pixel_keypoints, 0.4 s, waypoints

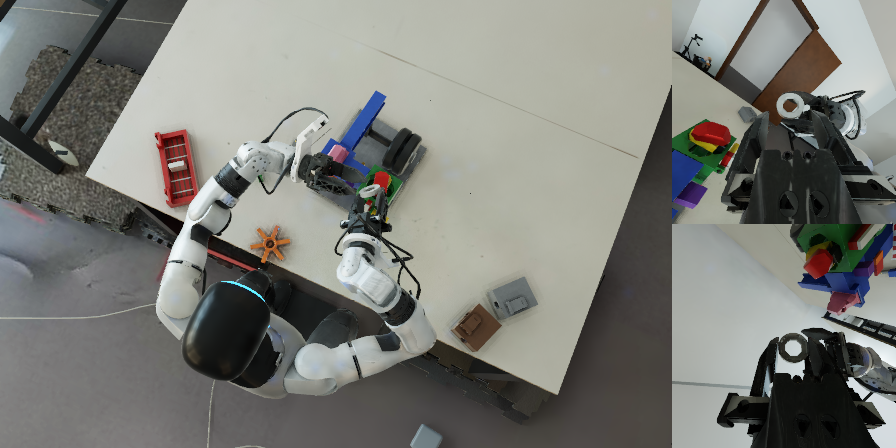R 67 -55 1140, 19 -82 54, -86 13 50, 39. L 37 -73 1143, 90 34 -27, -40 41 -82, 55. Camera 1398, 0 -23 -97

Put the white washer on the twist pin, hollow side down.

R525537500541455509531458492 L475416492524458489540434493
